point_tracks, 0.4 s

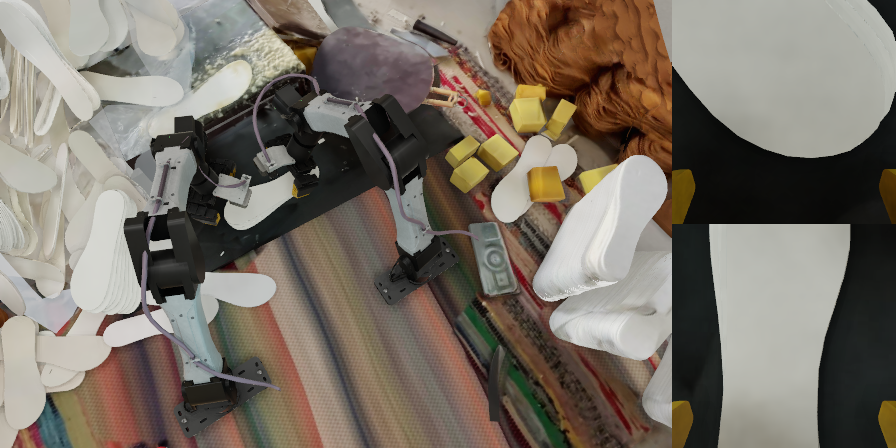R -125 -116 1088, -42 55 72, -57 -78 27, 94. L -272 -63 1071, 16 33 93, -25 93 -29, 93. Camera 1023, 0 -34 -94
0: (302.9, 142.7, 1.001)
1: (297.5, 194.2, 1.073)
2: (272.5, 159.1, 1.103)
10: (200.3, 176.3, 0.959)
11: (214.8, 219.6, 1.055)
12: (230.0, 176.6, 1.087)

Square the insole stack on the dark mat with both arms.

0: (304.1, 150.3, 1.022)
1: (298.8, 201.0, 1.090)
2: (275.0, 166.5, 1.125)
10: (201.0, 181.7, 0.979)
11: (214.9, 225.9, 1.069)
12: (230.4, 184.0, 1.107)
